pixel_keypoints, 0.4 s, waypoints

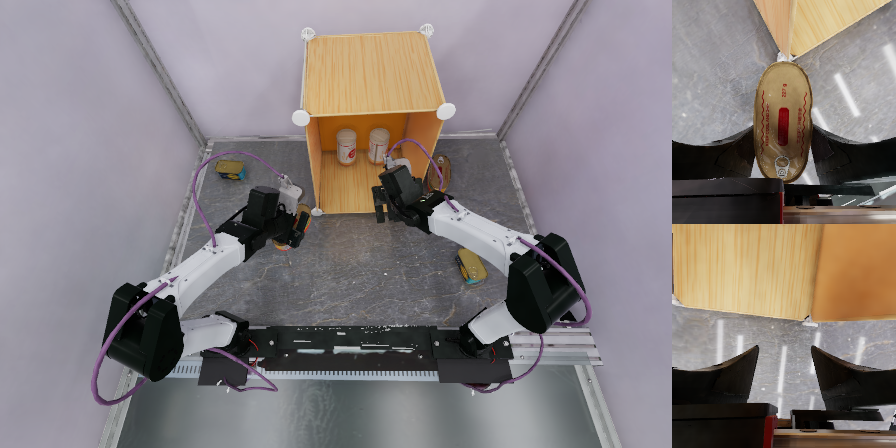R 176 -43 861, 2 -25 97, 98 -19 -7, 79. L -129 14 862, 36 -18 92, 87 41 -26, 71. Camera 857, -3 -49 -87

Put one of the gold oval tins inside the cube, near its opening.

R621527441583530445618513461 L480518494501507506485499490
